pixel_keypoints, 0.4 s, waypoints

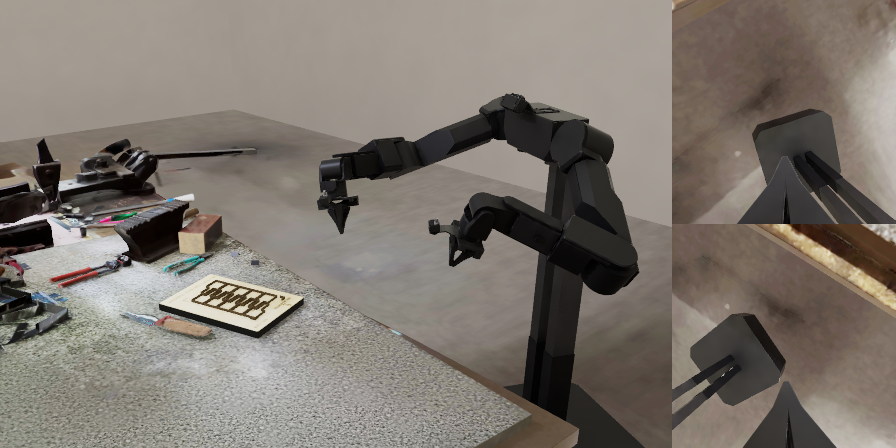R 15 16 1943, 12 99 7, -92 9 38, 0. L 291 95 1732, -32 76 56, -2 -60 80, 0. Base. Camera 775, 0 -94 -34

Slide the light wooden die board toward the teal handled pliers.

R500445500509508500502509500 L637503500616552502617563499 B519508497
